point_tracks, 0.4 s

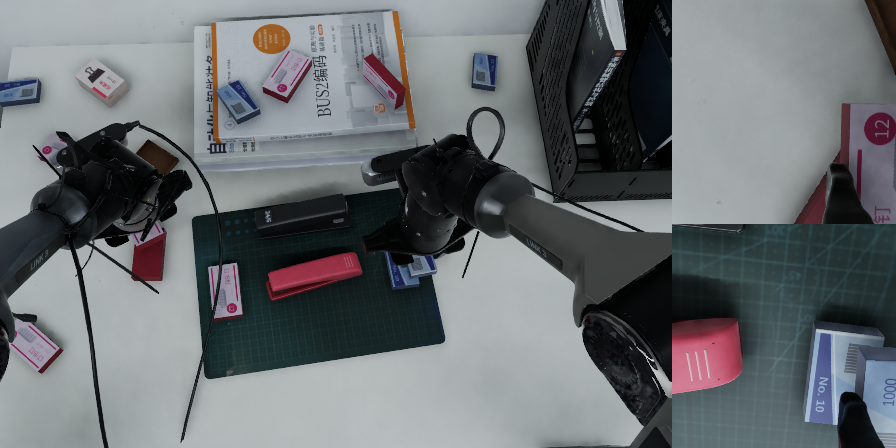R 101 34 853, 0 38 92, 97 -23 10, 33. L -246 -8 865, -21 15 97, 85 -47 25, 36. Camera 854, 0 -38 -93
0: (431.1, 213.3, 0.742)
1: (397.6, 256.9, 0.850)
2: (439.1, 246.9, 0.855)
10: (131.4, 200.4, 0.749)
11: (159.3, 207.3, 0.873)
12: (117.9, 228.3, 0.858)

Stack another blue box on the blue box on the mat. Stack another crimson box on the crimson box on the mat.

0: (419.5, 209.5, 0.739)
1: (389.2, 251.0, 0.849)
2: (427.1, 246.4, 0.851)
10: (165.5, 236.5, 0.730)
11: (193.8, 237.5, 0.852)
12: (153.9, 251.6, 0.843)
